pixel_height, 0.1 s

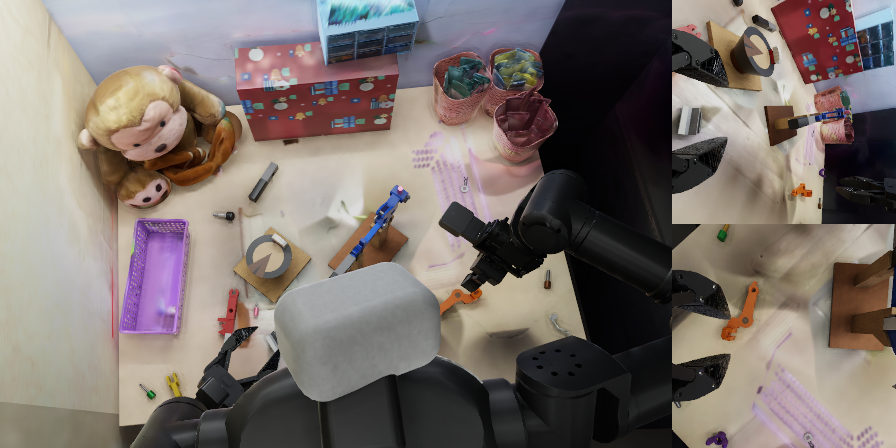R 267 1130 319, -6 99 11, 58 -5 81, 41. L -166 1174 188, 57 37 74, 73 18 -66, 59. Camera 1266, -2 93 35, 100 2 0

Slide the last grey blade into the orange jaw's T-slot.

R479279117489515492501 L262345085488503514501
